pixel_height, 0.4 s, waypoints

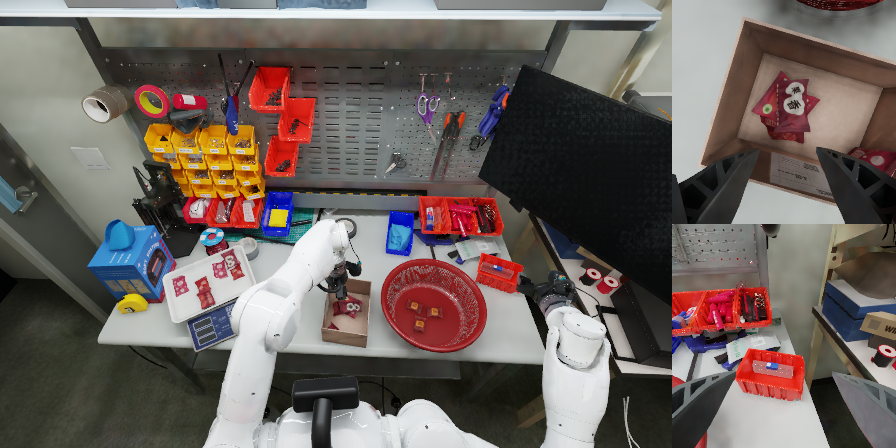R 589 860 558, 23 47 85, 97 0 -26, 77. L -5 993 591, 8 100 5, 15 4 -99, 46. Camera 1120, -1 74 67, 100 2 0

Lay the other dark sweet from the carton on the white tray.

R537277260500500500500 L347304042495497488507
